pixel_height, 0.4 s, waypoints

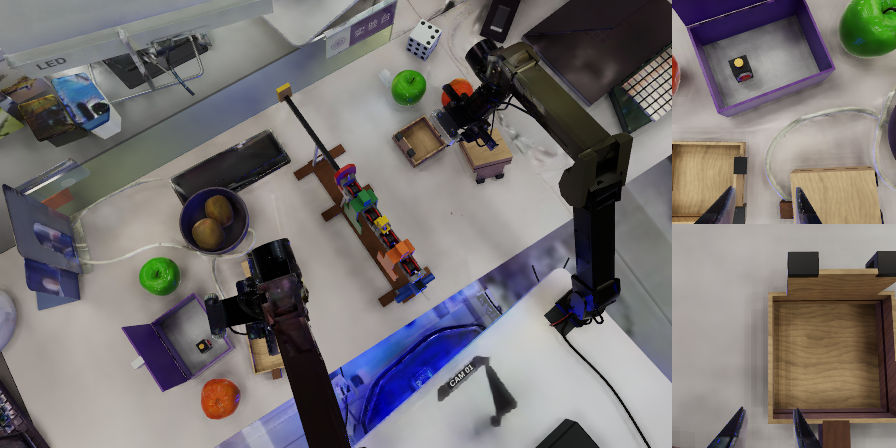R 258 1000 435, -41 87 -27, -55 0 84, 22. L -156 907 51, -52 85 -10, -25 -4 97, 33. Camera 1062, 1 97 23, 100 -1 0

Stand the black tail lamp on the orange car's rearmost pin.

R448138062500500500499 L208339073498456494506
